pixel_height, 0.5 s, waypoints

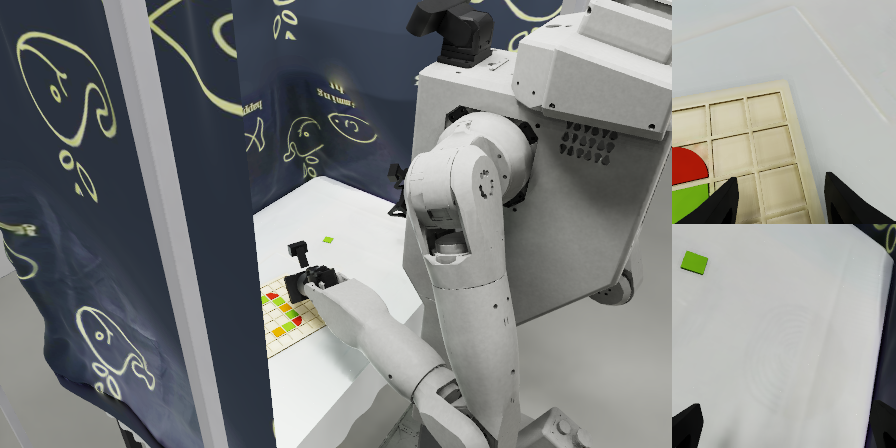R 166 815 1311, -61 64 46, 25 -40 88, 89. L -95 910 1059, -33 61 72, 90 -3 44, 47. Camera 949, 0 56 83, 100 0 0

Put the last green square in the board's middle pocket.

R395200134500500500500 L320242046486569509501
